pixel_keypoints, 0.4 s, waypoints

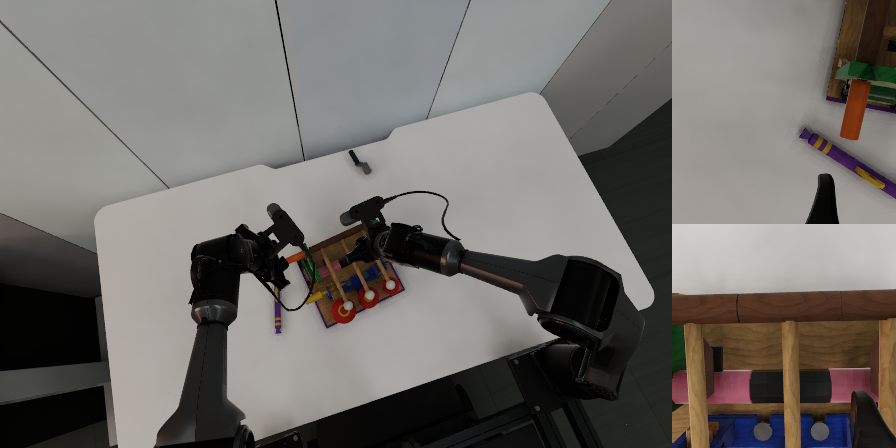R 79 45 819, -12 5 99, 90 -41 13, 31. L -124 66 747, 18 9 98, 62 76 -18, 37. Camera 916, 0 -31 -95

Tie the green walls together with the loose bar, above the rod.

R548530500524537499546521501 L417562498448565503424540497
